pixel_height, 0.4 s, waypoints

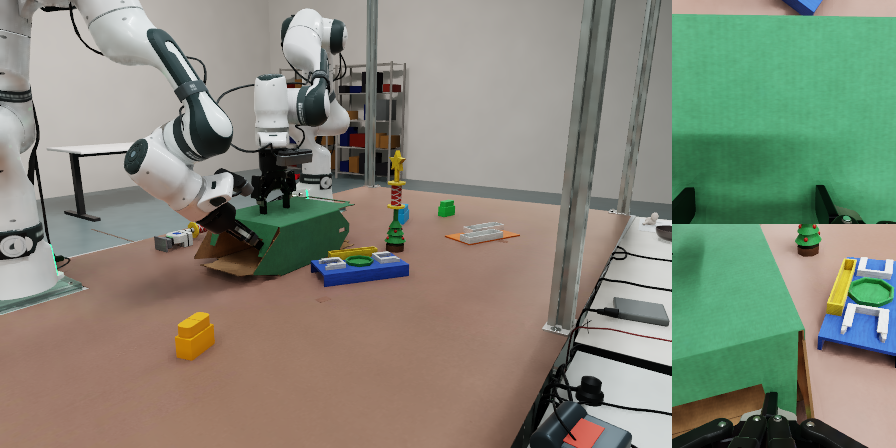R -186 313 1072, 53 64 55, 65 11 -76, 0. L -166 273 1254, 1 100 0, -58 0 -82, 89. Camera 397, 0 24 97, 100 0 0

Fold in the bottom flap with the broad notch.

R268245073499497500501 L273219100502500501500
